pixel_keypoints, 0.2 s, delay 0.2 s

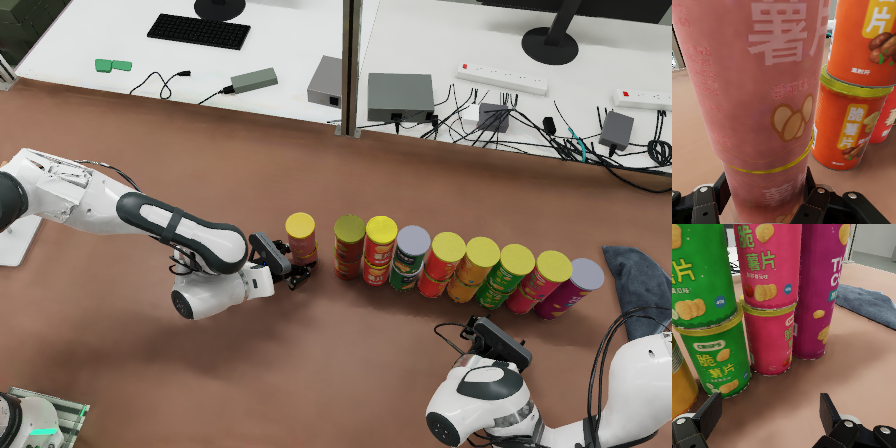R 389 244 1040, 60 -33 73, 74 58 -34, 88. L -80 81 1159, 68 -25 69, 64 67 -38, 64. Camera 1083, 0 -50 -86

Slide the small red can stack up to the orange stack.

R649699500647633501689682499 L443569502484557507473539495
